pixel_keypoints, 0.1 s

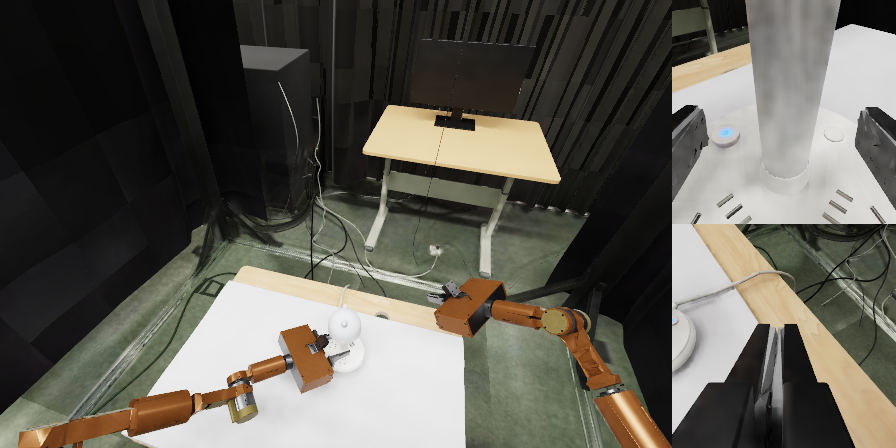R 249 189 820, -54 4 84, 75 -43 50, 0. L 10 334 888, 84 -8 54, 48 56 -67, 53. Base. Camera 891, 1 -77 -64

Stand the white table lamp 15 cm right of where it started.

R638622500 L469697507512692510501664503 B500500500
